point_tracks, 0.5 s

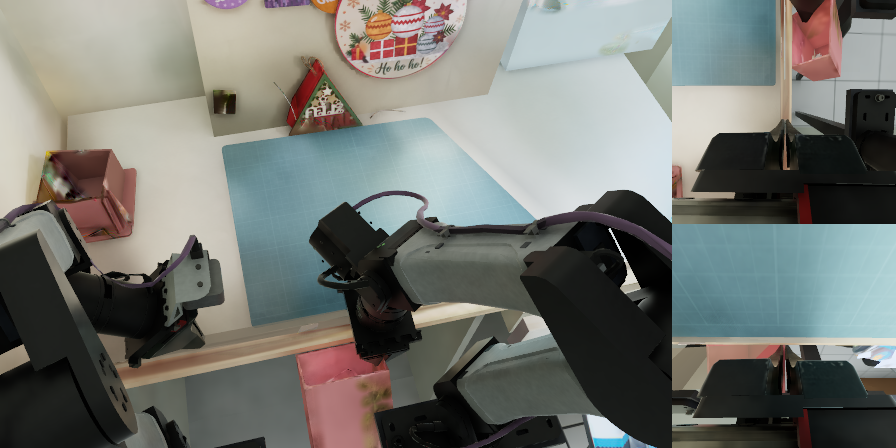R 55 171 764, -6 40 91, 97 -18 14, 3. L -167 137 697, 71 26 66, 22 80 -56, 2. Camera 706, 2 -53 -85
0: (390.4, 332.9, 0.654)
1: (369.0, 355.9, 0.762)
2: (385.8, 352.3, 0.766)
10: (99.8, 323.0, 0.618)
11: (197.9, 346.3, 0.691)
12: (196.4, 330.0, 0.703)

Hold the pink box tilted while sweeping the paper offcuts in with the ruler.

0: (390.3, 333.0, 0.654)
1: (370.0, 355.8, 0.763)
2: (384.6, 352.6, 0.765)
10: (97.4, 325.8, 0.610)
11: (196.5, 347.4, 0.685)
12: (194.6, 332.2, 0.696)
